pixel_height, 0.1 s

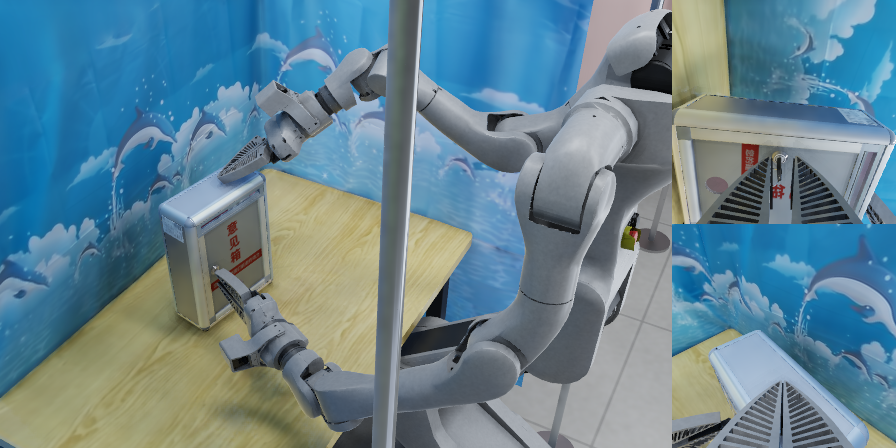R -217 904 1370, -80 57 -18, -22 0 98, 0. L -219 1061 1241, -58 -4 82, -7 -99 -9, 21. Camera 1206, 0 60 80, 100 0 0

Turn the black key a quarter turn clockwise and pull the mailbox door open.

R226178299499500500500 L225278144499501500499
